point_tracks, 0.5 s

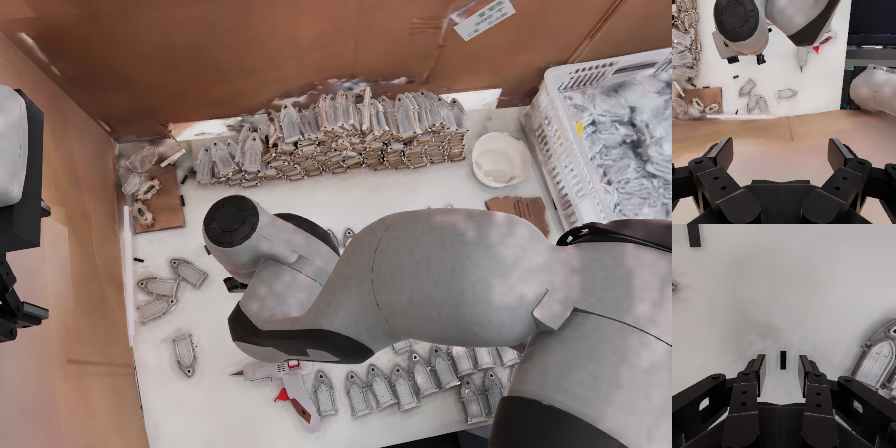R -127 99 883, 0 32 95, 88 -45 15, 30. L -253 32 400, -1 36 93, 19 92 -35, 85. Camera 901, 0 -32 -95
0: (257.5, 262.2, 0.769)
1: (255.3, 284.1, 0.879)
2: (279.6, 271.4, 0.887)
10: (-80.1, 205.3, 0.288)
11: (32.6, 323.6, 0.382)
12: (36.5, 205.2, 0.419)

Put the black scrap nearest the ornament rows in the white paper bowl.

0: (256.4, 263.3, 0.790)
1: (254.4, 284.6, 0.900)
2: (278.2, 272.2, 0.908)
10: (-80.3, 205.4, 0.288)
11: (32.6, 323.6, 0.382)
12: (36.5, 205.2, 0.419)
